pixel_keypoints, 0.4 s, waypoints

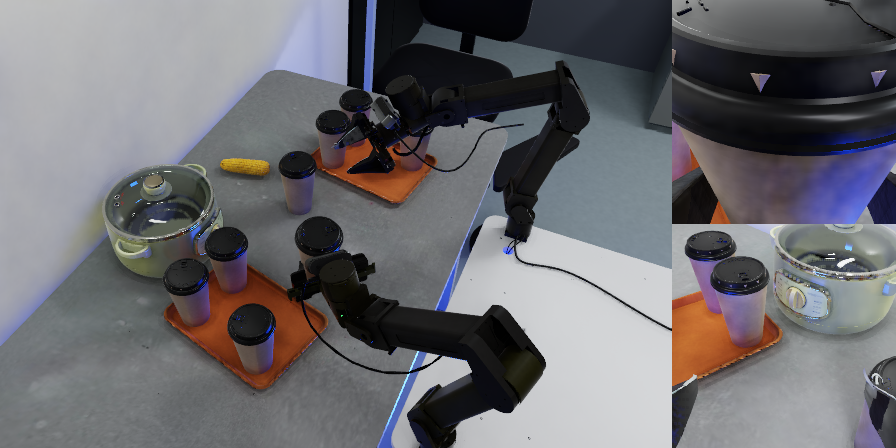R 21 -142 1341, -87 49 9, -31 -67 68, 87. L -31 74 1228, -32 -44 84, 94 -26 23, 71. Camera 1111, 0 -70 -72

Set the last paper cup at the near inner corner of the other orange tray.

R554377530506428536500380539 L503640516479595508458613507
